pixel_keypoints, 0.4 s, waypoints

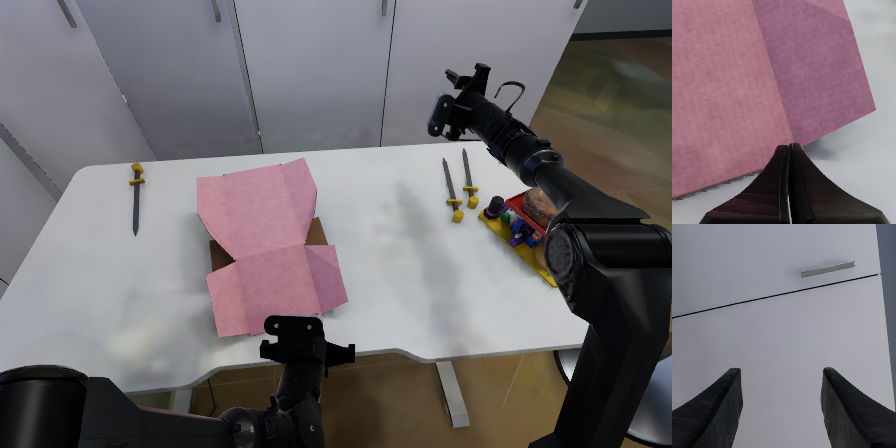R 229 -274 708, -24 -68 70, 19 -74 -65, 42. L -38 170 596, 7 -34 94, 100 3 -7, 0. Camera 607, 0 -65 -76

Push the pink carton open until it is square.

R601364542557350519558313521 L464726502481649503469649502
